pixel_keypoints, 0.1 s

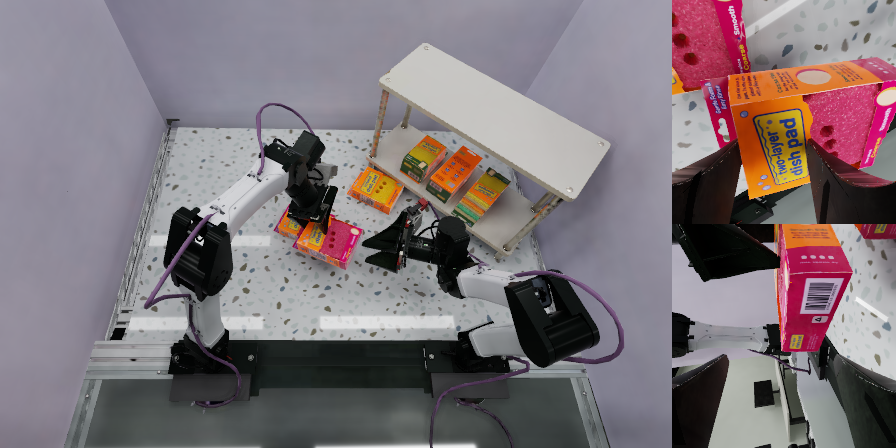R 79 65 881, -94 -20 26, 13 50 86, 85. L -49 8 922, 35 44 83, 87 19 -46, 53. Camera 962, 3 -47 -88

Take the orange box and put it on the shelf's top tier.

R583558500532524496534555503 L459469490495508486475499489
